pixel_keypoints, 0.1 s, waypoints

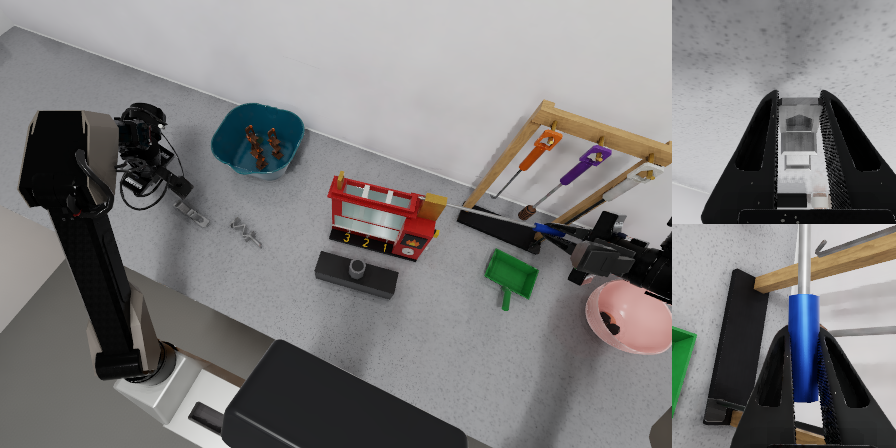R 388 12 573, -53 -39 76, 21 -92 -33, 15. L -466 -114 801, -40 19 90, -45 81 -37, 22. Camera 727, 0 -42 -91

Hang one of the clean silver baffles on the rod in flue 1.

R797556482712516483717501491 L307393436317424457322414445
